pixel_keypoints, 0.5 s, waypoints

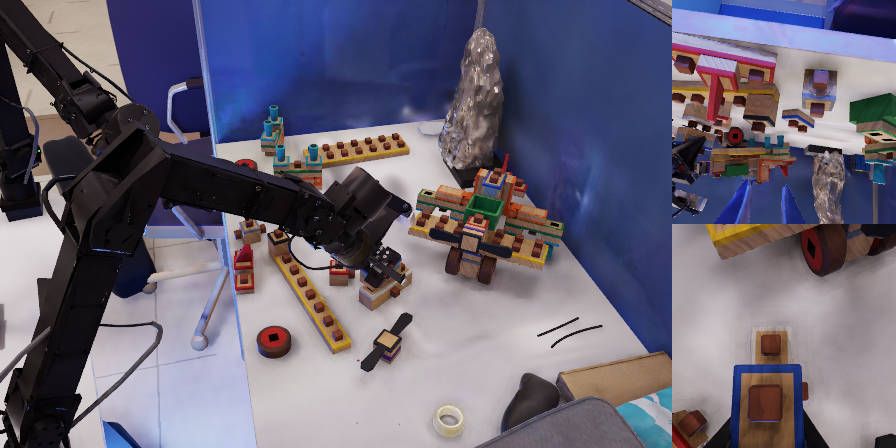R 70 71 990, 45 36 82, 68 46 -57, 31. L -213 -36 1034, 72 48 50, -25 -50 83, 20. Camera 740, 0 -78 -63

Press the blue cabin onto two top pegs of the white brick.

R510531505539564495547573513 L308411500371459502373477498
